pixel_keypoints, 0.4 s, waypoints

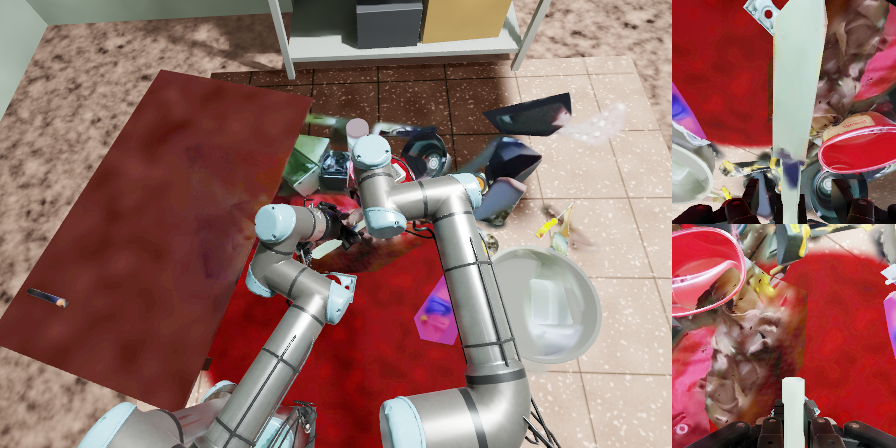R 94 -17 986, 9 40 91, 55 75 -38, 18. L 44 5 964, 55 2 84, -55 -75 37, 62. Camera 1266, -8 -40 -91

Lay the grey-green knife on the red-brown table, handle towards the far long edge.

R535460500533486497537494503 L494503513509486513528523510
